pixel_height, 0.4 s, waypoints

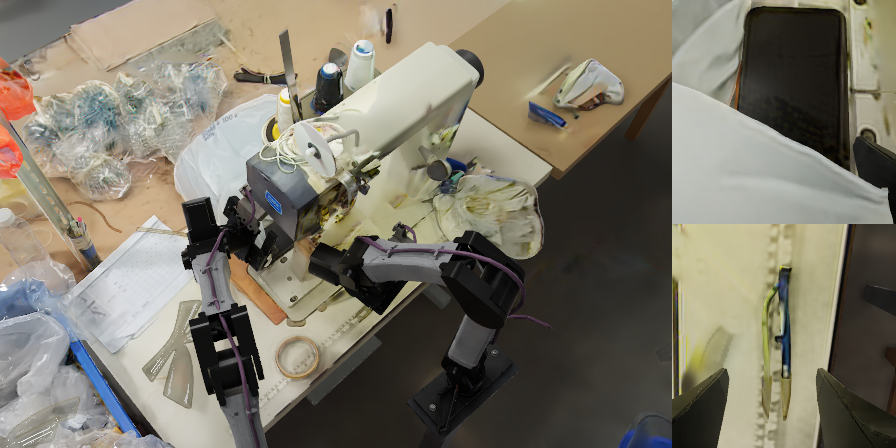R 83 1199 615, 33 82 46, 75 7 -66, 50. L -163 1181 745, 60 47 64, 70 8 -71, 86. Camera 1255, 0 84 55, 100 0 0

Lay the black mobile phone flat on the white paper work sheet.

R375293055501501500499 L263237071500501499501
